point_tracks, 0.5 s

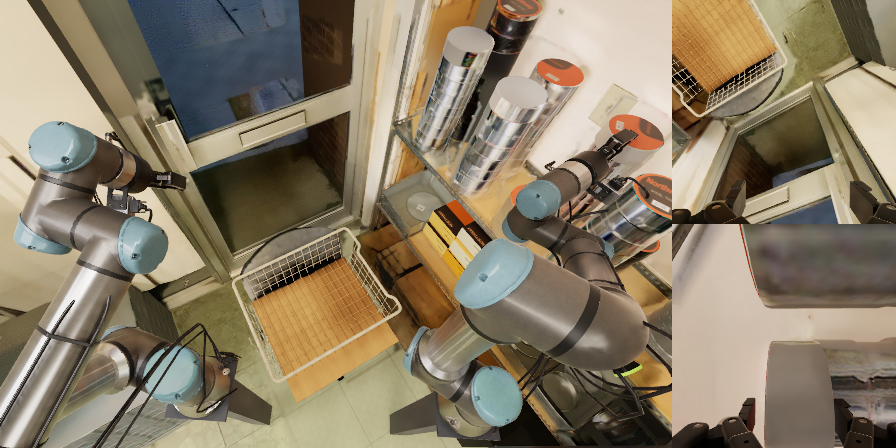R 675 -185 833, 84 -45 31, -2 53 85, 68. L -403 -88 817, -1 8 100, -100 -4 0, 88. Camera 966, 2 -54 -84
0: (589.8, 166.2, 0.796)
1: (634.7, 131.8, 0.796)
2: (608.3, 158.6, 0.870)
10: (133.3, 174.8, 0.697)
11: (139.4, 185.2, 0.817)
12: (185.8, 187.1, 0.817)

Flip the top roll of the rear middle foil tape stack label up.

0: (581.1, 170.9, 0.787)
1: (629.7, 132.9, 0.778)
2: (598.0, 165.5, 0.869)
